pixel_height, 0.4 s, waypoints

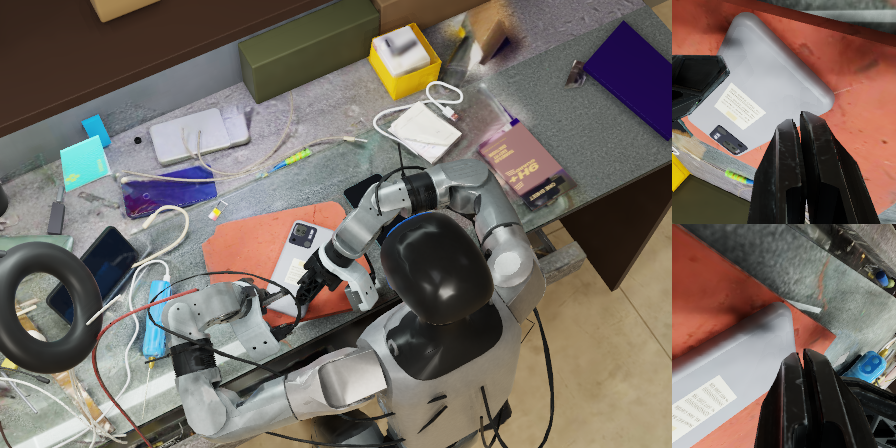R -56 1382 592, -54 76 -36, -36 -59 -72, 0. L -110 1379 594, 33 85 40, -85 45 -26, 0. Camera 1431, 0 88 47, 100 0 0

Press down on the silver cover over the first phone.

R295302052507493502500 L267296055502506505500
